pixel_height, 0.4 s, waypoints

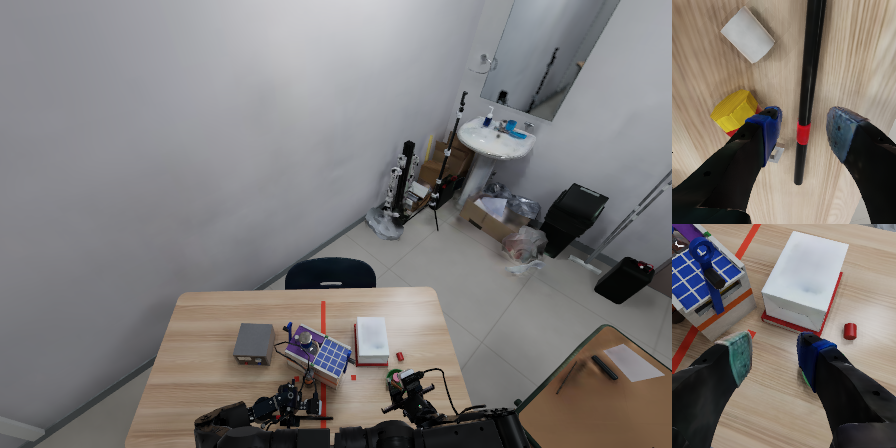R 193 975 298, -33 52 79, 92 0 38, 28. L -128 1171 250, 0 100 2, -1 2 -100, 31. Camera 1222, 1 71 70, 100 -2 0

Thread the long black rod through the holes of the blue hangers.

R395380247500500500501 L293417010499501500505
